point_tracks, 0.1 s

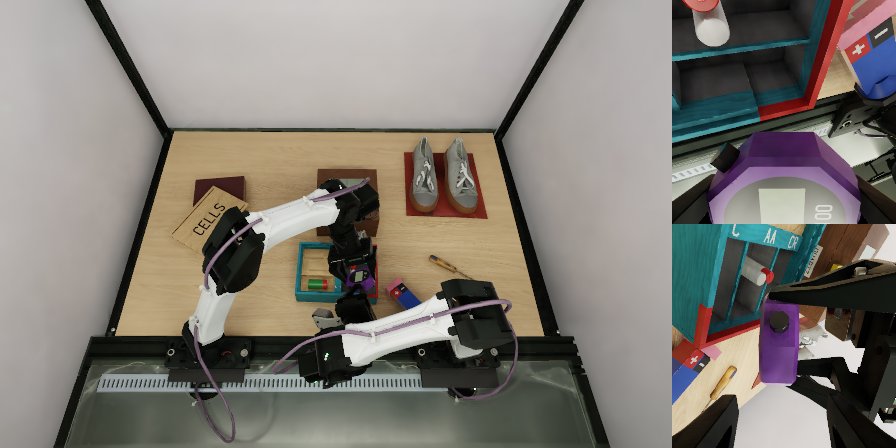R 56 165 827, 15 -47 87, -35 -85 -39, 47. L 59 130 892, 32 84 44, 94 -23 -25, 66. Camera 961, 1 -50 -86
0: (355.1, 336.1, 0.723)
1: (365.6, 308.3, 0.840)
2: (355.9, 285.4, 0.814)
10: (345.0, 236.9, 0.839)
11: (377.2, 274.1, 0.881)
12: (343.5, 280.8, 0.903)

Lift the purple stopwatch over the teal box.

0: (354.9, 336.5, 0.723)
1: (365.5, 309.0, 0.841)
2: (355.6, 285.9, 0.814)
10: (345.3, 235.8, 0.834)
11: (370.4, 274.8, 0.879)
12: (352.7, 278.5, 0.891)
